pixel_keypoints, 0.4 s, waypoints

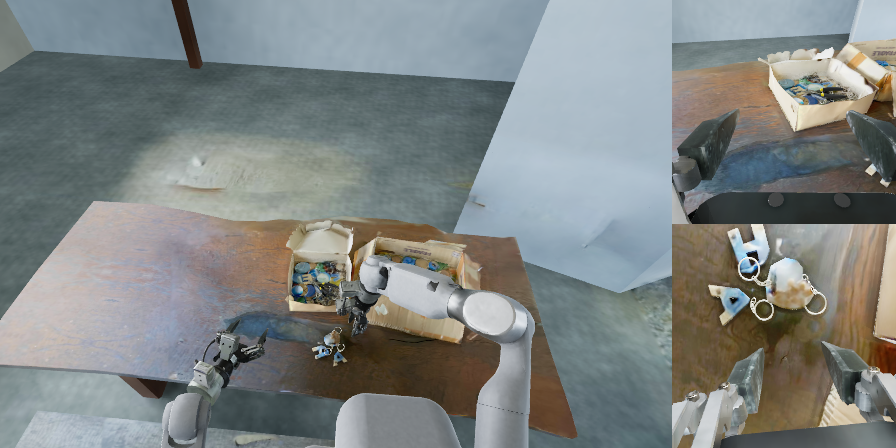R 53 347 1199, -20 71 68, -17 -70 69, 51. L -242 296 1059, 32 -49 81, 94 27 -21, 88. Camera 1188, 3 -67 -74

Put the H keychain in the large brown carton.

R498649490493696487484663488
